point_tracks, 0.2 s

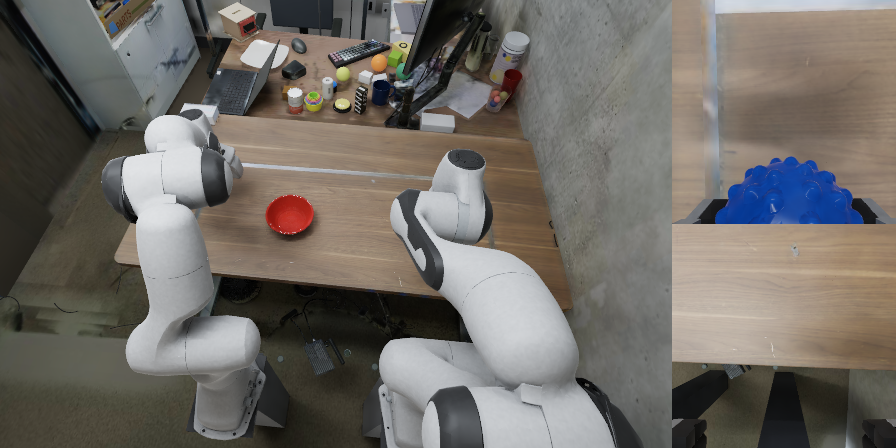R 239 32 927, -2 55 84, 100 6 -2, 78. L -410 -152 1266, -1 54 84, 99 10 -5, 50. Camera 1103, 2 -53 -85
0: (443.5, 208.8, 0.826)
1: (411.5, 235.3, 0.928)
2: (450.6, 237.9, 0.925)
10: (206.6, 155.2, 1.165)
11: (226.6, 180.5, 1.264)
12: (206.5, 178.7, 1.267)

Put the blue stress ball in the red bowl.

10: (207.0, 155.3, 1.167)
11: (226.1, 180.4, 1.267)
12: (207.8, 178.7, 1.270)
